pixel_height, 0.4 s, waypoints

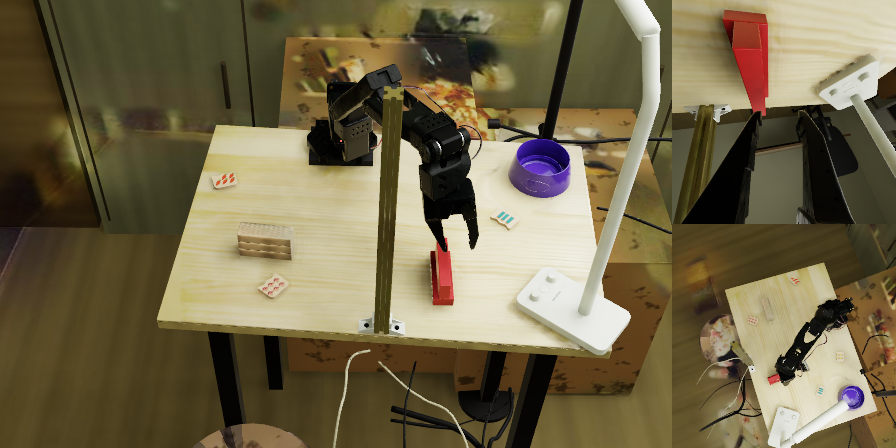R 155 916 805, 11 97 -19, 99 -11 2, 28. Camera 991, 0 74 67, 100 1 0

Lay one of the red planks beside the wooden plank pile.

R448242078502503501499
